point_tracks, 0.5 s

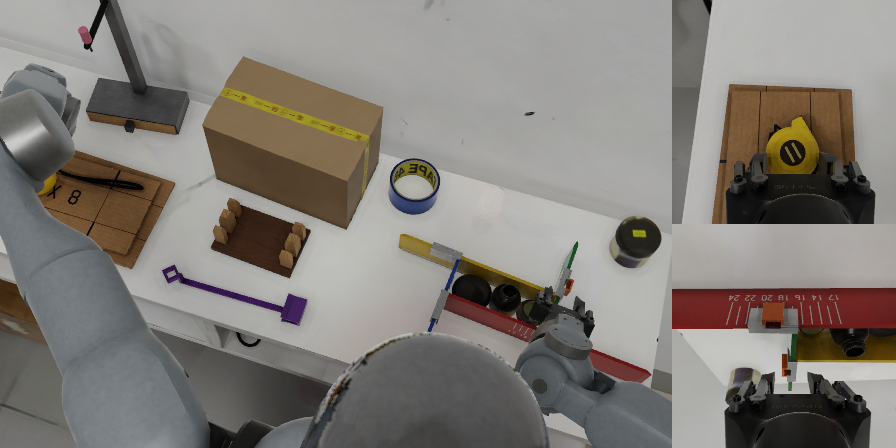R 362 114 1293, 28 -27 92, -92 -36 18, 39. L -530 -84 1447, -32 32 89, 30 -86 42, 60. Camera 1300, 0 -44 -90
0: (561.0, 324.4, 1.182)
1: (581.1, 302.8, 1.287)
2: (545.1, 288.9, 1.298)
10: (38.7, 150.2, 1.340)
11: (49.1, 158.8, 1.464)
12: (29.0, 196.0, 1.431)

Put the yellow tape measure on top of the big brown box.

0: (561.0, 324.4, 1.182)
1: (581.3, 302.9, 1.287)
2: (544.8, 288.8, 1.298)
10: (38.8, 150.0, 1.340)
11: (43.9, 168.0, 1.455)
12: (34.1, 186.0, 1.439)
